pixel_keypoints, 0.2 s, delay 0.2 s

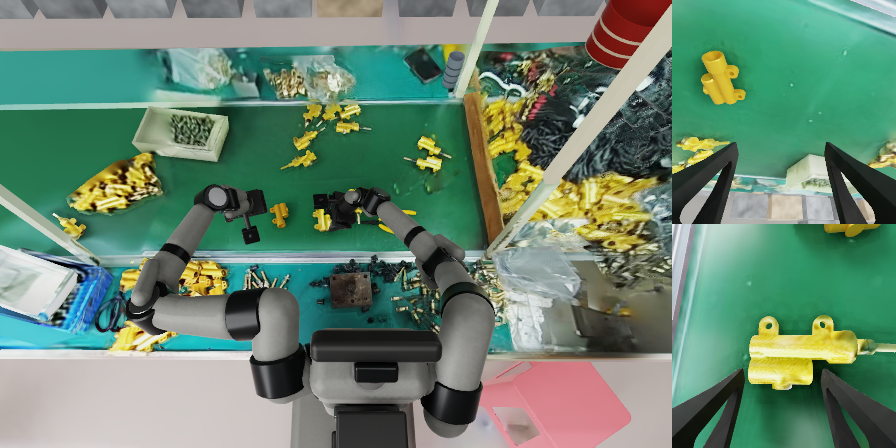R -18 -11 1331, -51 46 72, -13 -87 47, 64. L -263 -44 1220, -10 11 99, -96 25 -12, 72. Camera 1196, -1 -46 -89

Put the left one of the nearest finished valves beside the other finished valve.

R514467501497514500493476503 L406468500395485500428471500
